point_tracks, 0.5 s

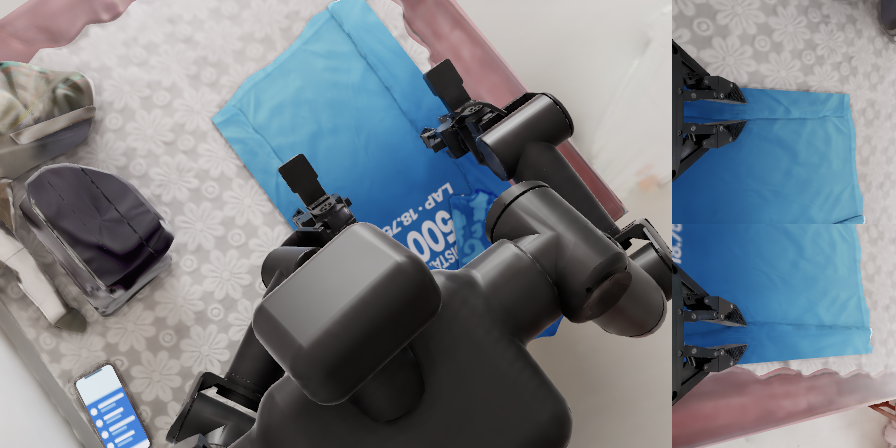R 182 -172 1512, -21 -14 97, 82 -57 9, 28. L -45 -25 1492, -22 -15 96, 81 -58 10, 27. Camera 1505, 0 -16 -99
0: (460.4, 131.2, 1.396)
1: (426.1, 136.4, 1.509)
2: (447.6, 121.4, 1.514)
10: (325.0, 219.8, 1.377)
11: (321.4, 202.4, 1.494)
12: (300.0, 217.5, 1.490)

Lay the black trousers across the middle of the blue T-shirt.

0: (464.2, 122.8, 1.354)
1: (426.6, 129.6, 1.467)
2: (452.2, 111.8, 1.472)
10: (324.2, 214.9, 1.335)
11: (323.0, 195.2, 1.453)
12: (296.9, 213.7, 1.449)
